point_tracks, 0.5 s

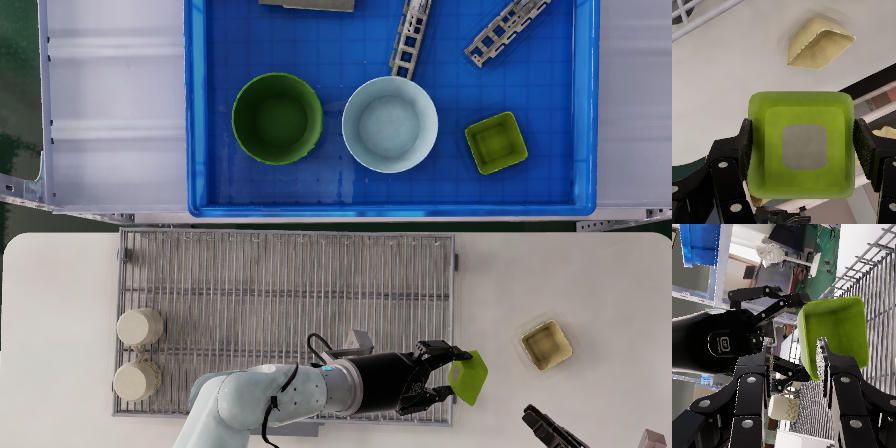R 288 282 1122, -72 -67 17, 30 -9 95, 25. L 191 231 1186, 75 5 66, 32 -90 -29, 58. Camera 1366, -4 -7 -100
0: (595.4, 475.4, 1.102)
1: (530.8, 421.4, 1.101)
2: (532.6, 411.2, 1.144)
10: (406.0, 379.1, 1.106)
11: (468.3, 351.1, 1.174)
12: (449.8, 393.7, 1.197)

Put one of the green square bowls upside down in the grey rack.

0: (621.5, 448.4, 1.127)
1: (550.0, 398.2, 1.153)
2: (560.7, 387.2, 1.190)
10: (410.4, 338.8, 1.108)
11: (446.9, 315.4, 1.207)
12: (426.8, 324.2, 1.224)
